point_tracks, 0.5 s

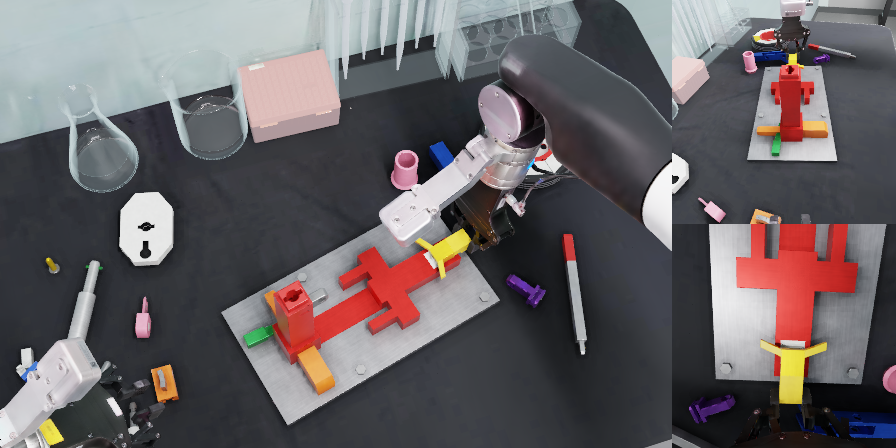R 156 11 1155, -12 52 85, -56 -74 37, 20. L -198 181 1007, 62 -15 77, 58 76 -31, 21. Camera 1089, 0 -44 -90
0: (495.5, 176.3, 1.053)
1: (479.8, 246.4, 1.147)
2: (459.0, 221.2, 1.162)
10: (42.4, 439.1, 0.915)
11: (152.7, 417.9, 1.000)
12: (131.9, 385.0, 1.013)

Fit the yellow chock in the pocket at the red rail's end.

0: (505.7, 174.0, 1.065)
1: (476.1, 241.2, 1.157)
2: (465.7, 228.6, 1.165)
10: (42.6, 439.2, 0.915)
11: (152.7, 417.6, 1.000)
12: (132.3, 385.4, 1.013)
